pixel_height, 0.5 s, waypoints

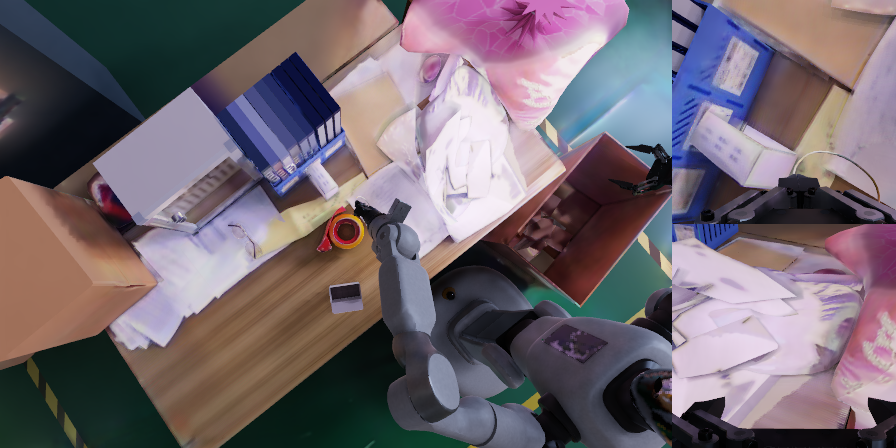R 765 1135 265, -71 58 40, 49 -1 87, 102. L 50 1230 171, -30 83 46, 82 47 -33, 1. Camera 1390, -1 100 8, 100 1 0

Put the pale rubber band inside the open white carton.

L356232181467576521499
